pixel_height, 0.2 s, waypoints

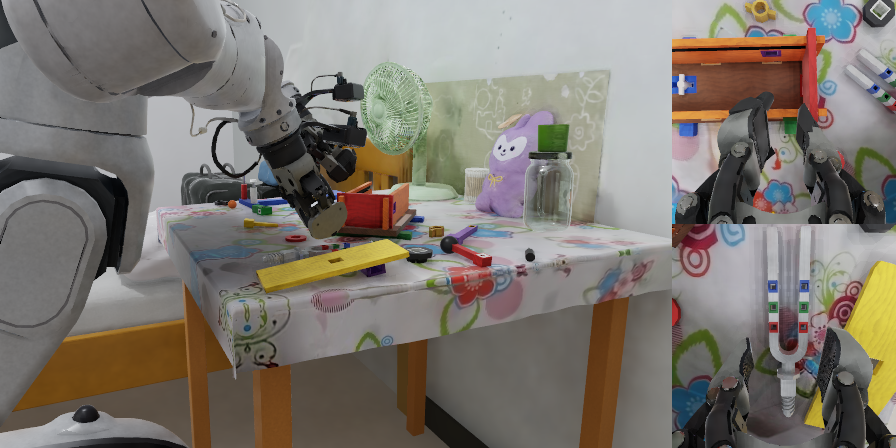R -21 157 746, 39 89 25, 52 0 -85, 56. L 13 98 917, 67 70 -22, -31 0 -95, 18. Camera 207, 0 20 98, 100 0 0

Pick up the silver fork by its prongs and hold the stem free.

R329239030500499500501 L344172110501500500501
